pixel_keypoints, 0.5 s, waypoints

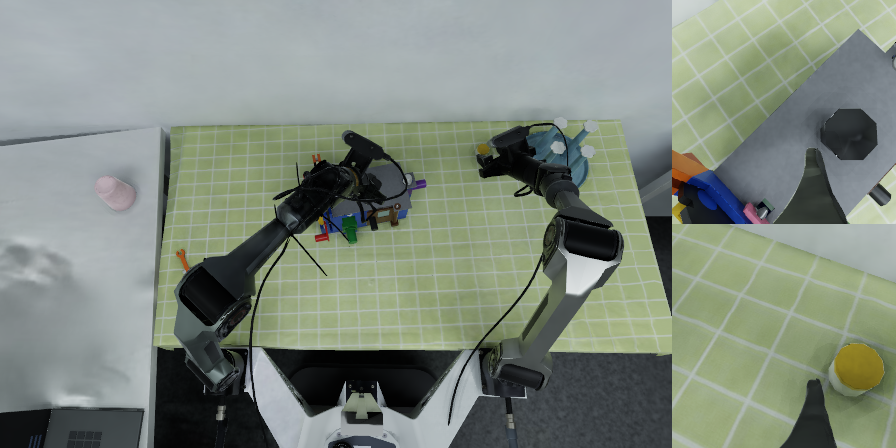R 392 -176 1054, -24 -38 89, 91 -41 8, 50. L 60 -91 893, 33 -11 94, 83 51 -23, 47. Camera 999, -6 -33 -94

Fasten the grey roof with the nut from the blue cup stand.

R674410526634399522661383522 L510438500542449499514425501
